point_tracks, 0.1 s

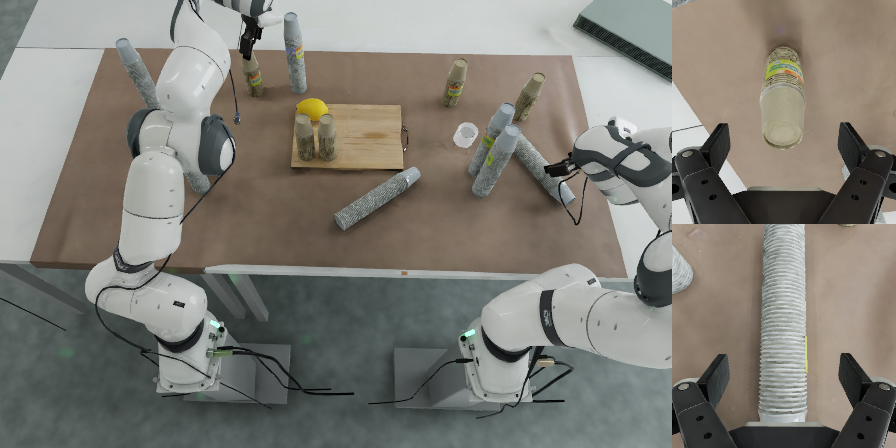R 604 -166 1231, -24 -3 97, 87 -44 21, 83. L -242 -507 1306, -24 36 90, -29 86 -42, 83. Camera 1130, -1 -44 -90
0: (592.9, 158.1, 1.114)
1: (543.1, 171.0, 1.220)
2: (572.5, 155.3, 1.241)
10: (255.4, 16.1, 1.198)
11: (245.4, 60.8, 1.284)
12: (258.4, 35.9, 1.327)

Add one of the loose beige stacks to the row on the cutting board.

0: (592.8, 158.1, 1.114)
1: (543.0, 171.0, 1.220)
2: (572.4, 155.4, 1.241)
10: (254.7, 25.6, 1.228)
11: (245.0, 68.9, 1.314)
12: (257.8, 44.2, 1.357)
